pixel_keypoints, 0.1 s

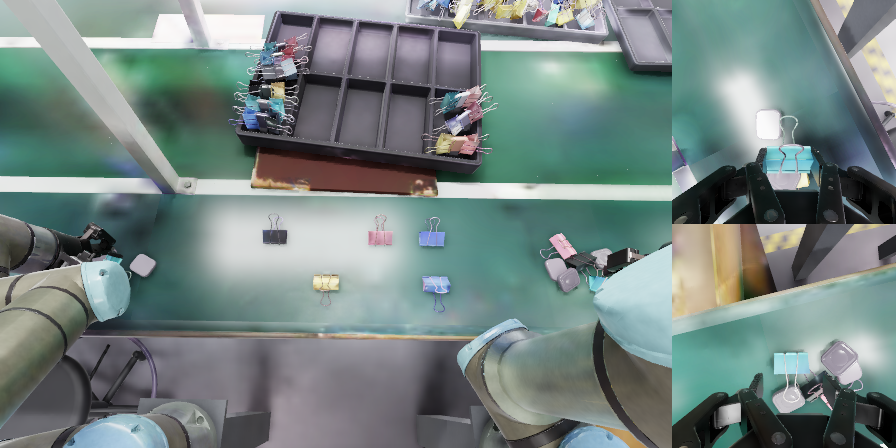R 560 101 732, -4 32 95, -97 -25 5, 70. L -458 84 752, 6 25 97, -48 85 -19, 52. Camera 777, 0 -43 -90

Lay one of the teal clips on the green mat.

R842564496809590499765573497 L226548500267574505276552495
